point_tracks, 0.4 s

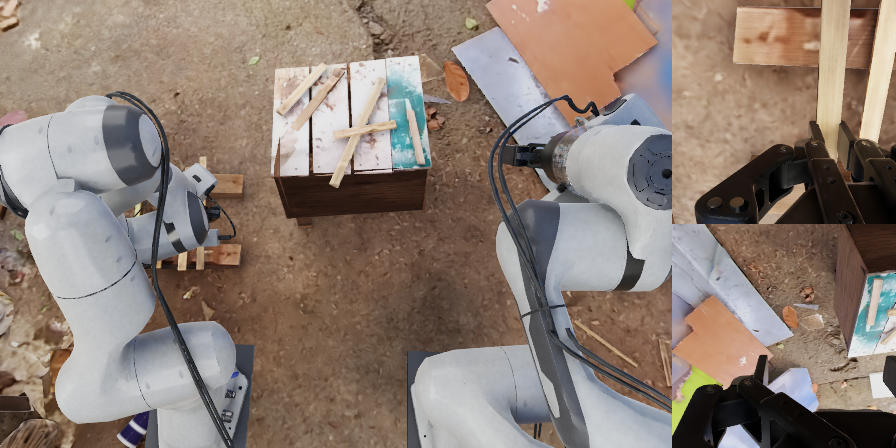R 317 -108 839, 3 -18 98, -100 -5 2, 88. L -337 -7 1348, 1 24 97, -100 3 0, 17. Camera 1402, -1 -32 -95
0: (570.7, 158.7, 0.721)
1: (575.0, 155.7, 0.838)
2: (505.2, 152.6, 0.841)
10: (187.5, 208.3, 1.231)
11: (193.4, 221.5, 1.348)
12: (208.2, 221.1, 1.348)

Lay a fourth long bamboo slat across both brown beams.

0: (570.7, 158.6, 0.721)
1: (574.9, 155.6, 0.838)
2: (505.3, 152.6, 0.841)
10: (195.2, 215.8, 1.290)
11: (203.3, 226.7, 1.407)
12: (211.0, 226.6, 1.407)
